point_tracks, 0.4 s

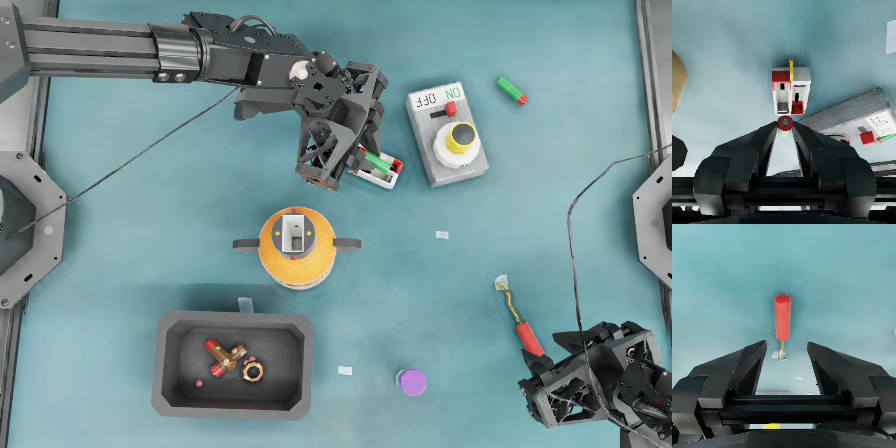R 257 155 712, -21 -8 97, -89 42 -16, 40. L 41 -88 750, 41 36 84, 43 -89 17, 13. Camera 781, 2 -20 -98
0: (615.2, 386.8, 0.595)
1: (568.8, 340.7, 0.717)
2: (527.6, 363.3, 0.707)
10: (328.3, 105.9, 0.649)
11: (373.2, 144.1, 0.753)
12: (362.5, 166.5, 0.747)

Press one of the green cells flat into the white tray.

0: (615.3, 386.7, 0.595)
1: (568.9, 340.6, 0.717)
2: (527.5, 363.3, 0.707)
10: (326.9, 109.6, 0.658)
11: (367.5, 152.3, 0.761)
12: (361.2, 165.7, 0.757)
